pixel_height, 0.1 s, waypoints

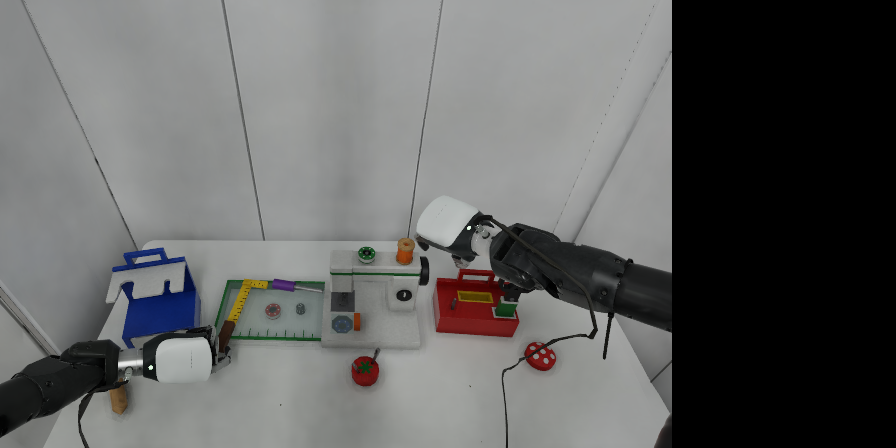R 200 589 553, 6 99 10, -77 -2 63, 59, tips -62 112 176, -56 194 166, -41 122 106, -58 127 97, -85 124 93. L -262 770 463, 14 64 76, 98 0 -18, 46, tips -5 119 188, -5 185 181, 5 124 115, 24 130 113, 45 130 116. Camera 828, -1 67 74, 100 1 0

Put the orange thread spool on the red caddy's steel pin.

R420244244493513504498 L213349059500500500498t500500500i500500500
